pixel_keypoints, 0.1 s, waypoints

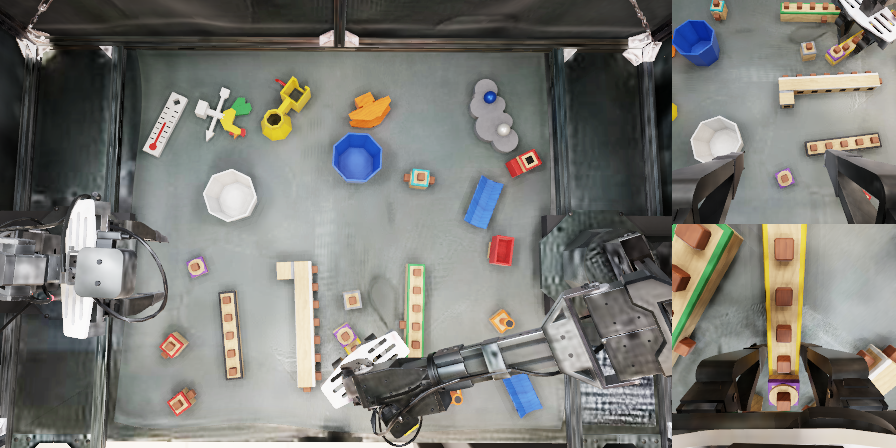R 40 235 826, -1 10 99, -81 58 -7, 31. L -230 55 590, 56 8 82, -1 100 -9, 61. Camera 864, 1 -10 -100

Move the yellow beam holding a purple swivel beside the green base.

R526713508530683506514701508 L228562502323609502327516502
